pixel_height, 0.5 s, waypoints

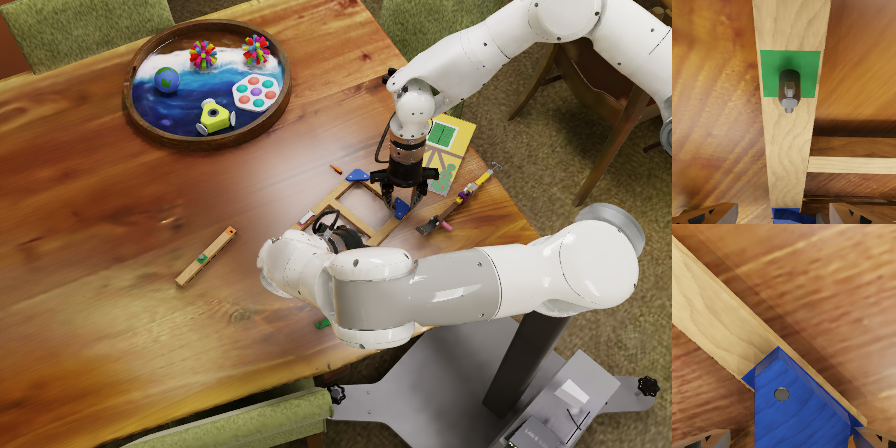R 144 1174 747, 1 97 -22, 100 1 7, 43. L 60 1140 639, 47 71 52, -74 0 67, 32. Camera 1204, 0 86 51, 100 0 0

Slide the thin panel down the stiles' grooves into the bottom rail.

R407188081500512502499 L366241063500501500501
